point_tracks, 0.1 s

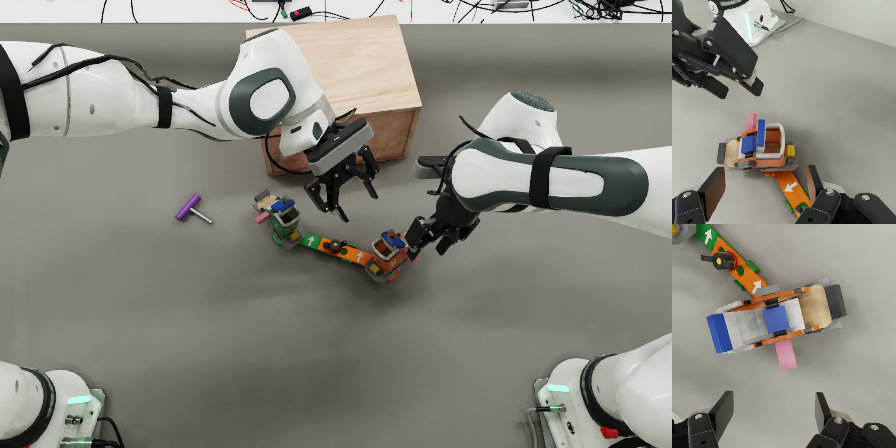R 174 56 937, -32 67 67, 86 -9 50, 72. L 45 -32 924, 47 76 46, -77 60 -21, 72. Camera 1028, 2 -40 -92
0: (455.7, 210.4, 0.857)
1: (407.0, 255.9, 0.914)
2: (443.4, 250.3, 0.960)
10: (329.8, 155.8, 0.869)
11: (341.1, 221.7, 0.915)
12: (377.4, 193.3, 0.934)

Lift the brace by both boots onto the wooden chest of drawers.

0: (449.4, 207.8, 0.836)
1: (402.3, 250.1, 0.910)
2: (445.2, 249.2, 0.938)
10: (305.4, 153.1, 0.857)
11: (308.4, 217.4, 0.918)
12: (345.7, 191.1, 0.943)
